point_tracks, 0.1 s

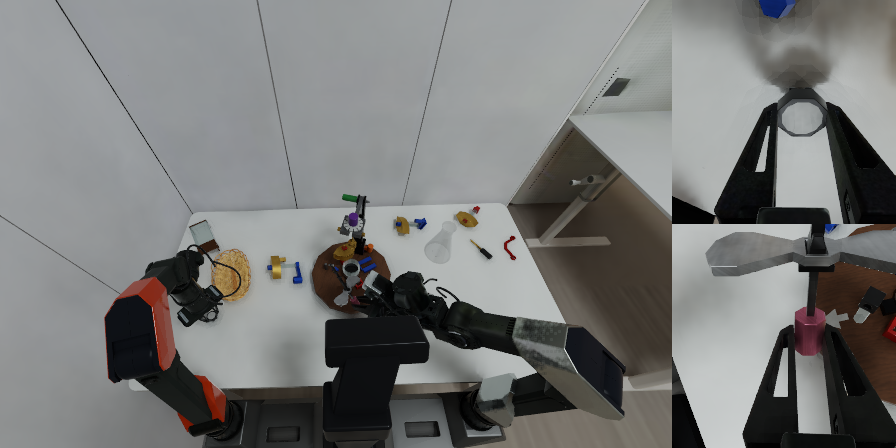R 53 194 708, -74 5 67, 49 -65 59, 16. L -356 262 825, 3 62 78, 65 -61 45, 26. Camera 831, -2 -62 -79
0: (401.3, 310.6, 0.628)
1: (354.4, 308.9, 0.698)
2: (360.8, 297.3, 0.719)
10: (194.0, 297.9, 0.731)
11: (218.2, 309.5, 0.836)
12: (204.5, 321.6, 0.815)

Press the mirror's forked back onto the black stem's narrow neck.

0: (401.3, 310.5, 0.628)
1: (355.8, 306.3, 0.702)
2: (359.4, 299.7, 0.714)
10: (190.2, 294.2, 0.715)
11: (211.5, 309.8, 0.814)
12: (205.4, 315.1, 0.805)
